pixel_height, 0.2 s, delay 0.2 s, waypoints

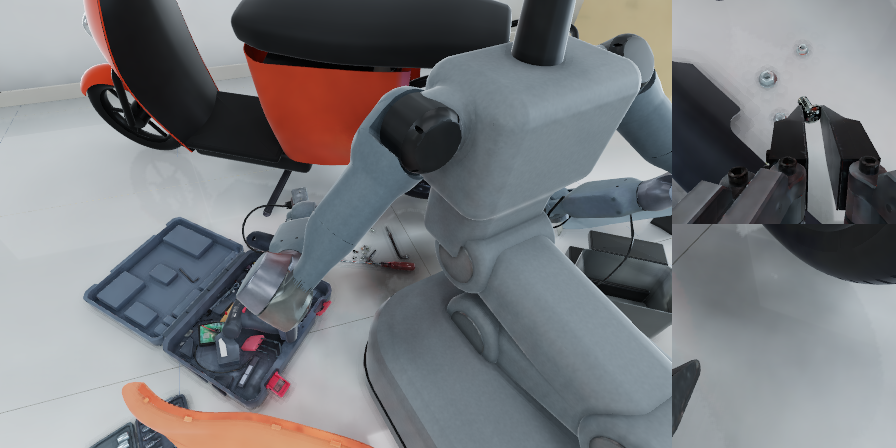R 469 935 1005, -55 60 58, 73 0 69, 101. L -124 915 897, -17 73 66, 97 0 26, 10. Camera 1033, 0 71 70, 100 0 0

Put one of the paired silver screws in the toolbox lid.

L278228115500485501490
